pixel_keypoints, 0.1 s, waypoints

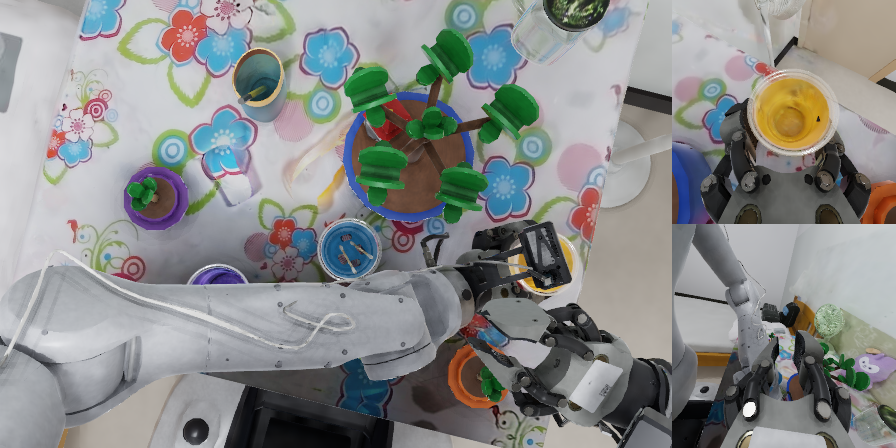R 118 85 509, -91 -39 -15, 42 -89 -20, 20. L 253 45 812, 81 -26 53, 33 94 -5, 76. Camera 849, 2 -6 -100

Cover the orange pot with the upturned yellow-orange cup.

R774740500634696501661624499 L633598500711603501685504500
